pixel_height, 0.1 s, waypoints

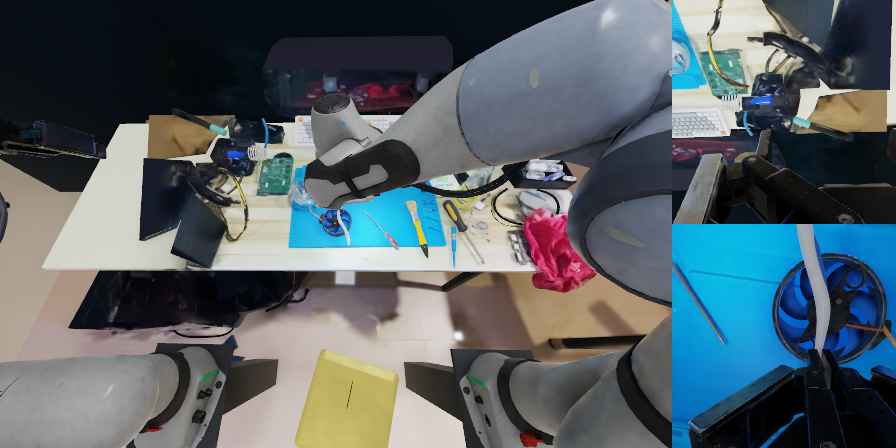R -5 652 384, 2 100 -5, -99 2 -14, 6. L -424 304 284, 0 87 49, -100 -1 3, 88. Camera 704, -2 90 44, 100 2 0

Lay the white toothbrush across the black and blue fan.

R334207045500501502494
